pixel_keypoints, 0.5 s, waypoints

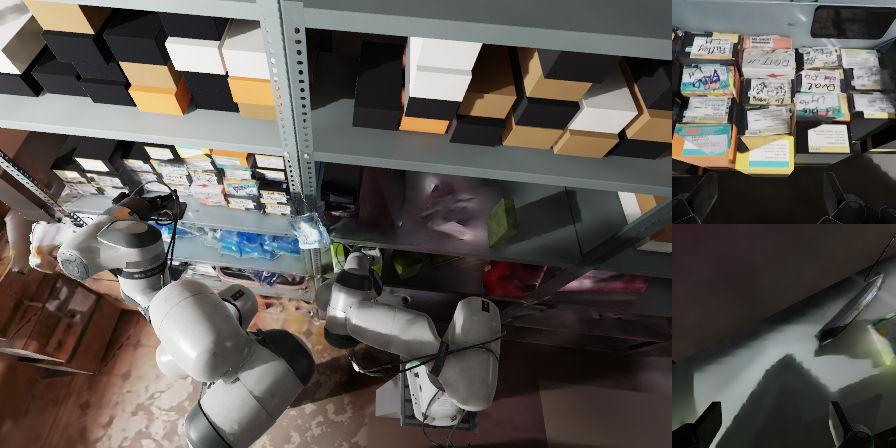R 130 72 1611, 20 -35 92, 84 55 2, 89. L -482 -91 995, 5 -49 87, -100 -8 1, 89. Camera 1520, 2 -49 -87

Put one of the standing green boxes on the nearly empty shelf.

R525548492519521493539542493
